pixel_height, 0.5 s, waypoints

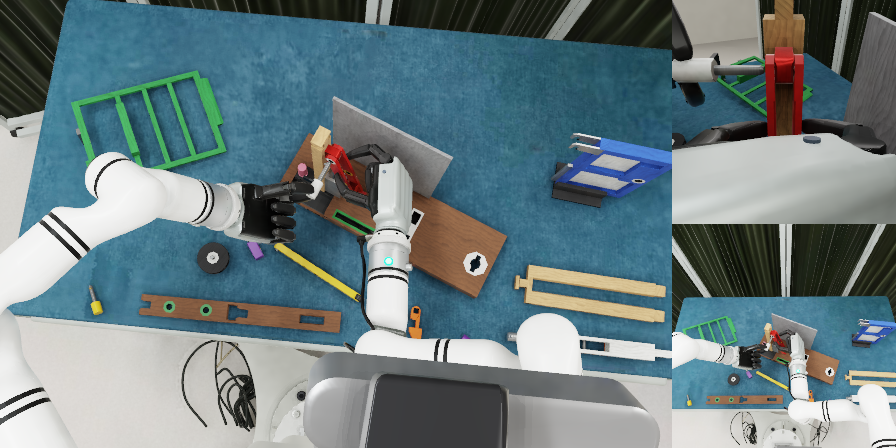R 10 936 292, -84 26 47, 49 0 87, 24, tips -9 79 132, -8 126 138, -15 90 84, -33 89 79, -52 94 76. L -33 895 240, 96 2 28, -2 100 -1, 14, tips -7 74 133, -5 113 140, 6 84 87, 23 85 82, 42 91 79. Camera 1118, 0 98 21, 100 0 0

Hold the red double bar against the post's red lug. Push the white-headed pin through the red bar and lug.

R342167183501500501476t500500500i500500500r500500500 L317187224500500500486t500500500i500500500
